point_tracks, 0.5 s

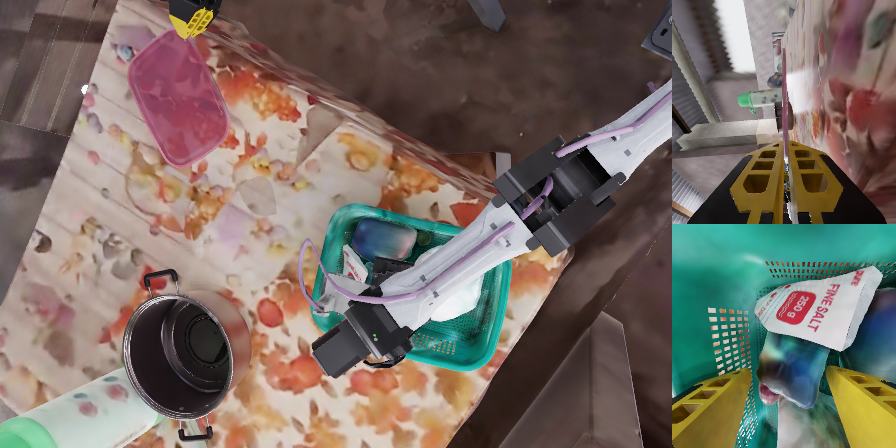R 81 117 918, 11 -2 99, 18 -98 -4, 75. L -249 -320 961, -38 87 32, 41 -15 90, 2. Camera 696, -38 10 -92
0: (385.6, 310.7, 0.799)
1: (381.7, 327.2, 0.920)
2: (392.7, 268.5, 0.916)
10: (208.3, -42.6, 0.922)
11: (190.1, 31.9, 0.971)
12: (181.4, 29.9, 0.951)

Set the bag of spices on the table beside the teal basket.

0: (391.0, 311.5, 0.811)
1: (385.3, 324.7, 0.934)
2: (396.5, 265.9, 0.926)
10: (208.3, -42.6, 0.922)
11: (189.6, 31.8, 0.970)
12: (181.8, 30.0, 0.952)
